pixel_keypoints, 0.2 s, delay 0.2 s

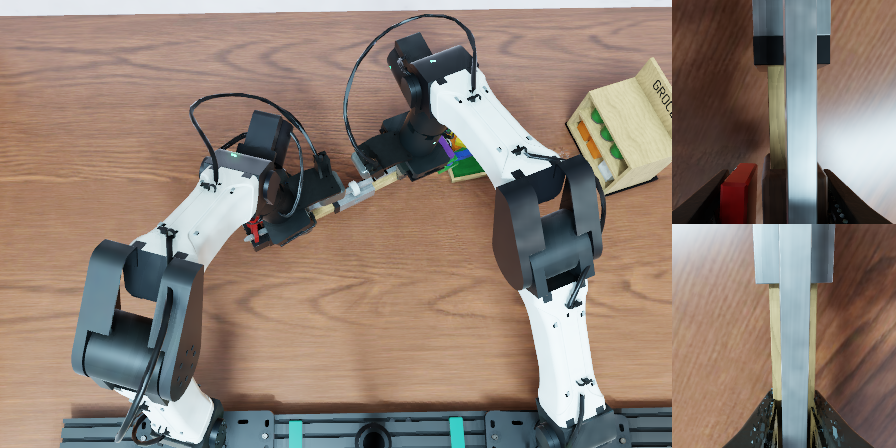R 106 -88 925, -17 42 89, -47 -83 30, 16. L -58 -10 908, 30 21 93, 45 83 -33, 36. Camera 905, -4 -33 -94

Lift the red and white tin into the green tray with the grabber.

R585374526567442525561427520 L435473526471520524458481522
